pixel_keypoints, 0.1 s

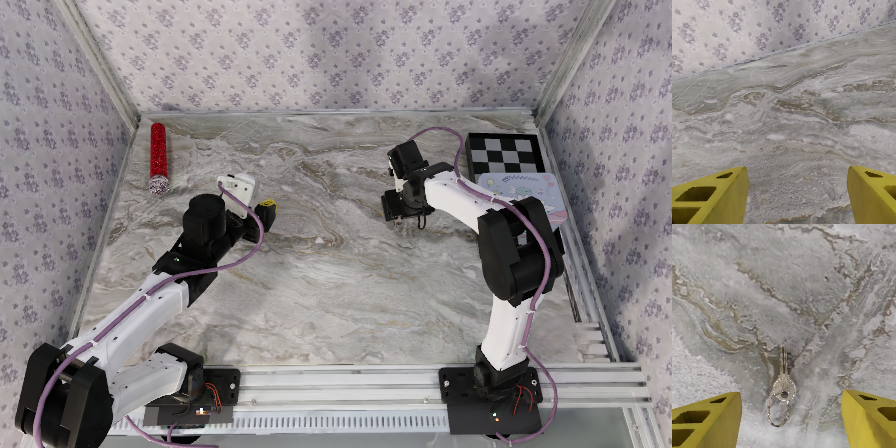R 158 -35 1065, -6 18 98, 98 -17 9, 49. L -161 -50 912, 37 -55 75, 92 34 -20, 48. Camera 952, -1 -51 -86

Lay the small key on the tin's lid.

R576468510553488509577482509 L390513500438473499406455500
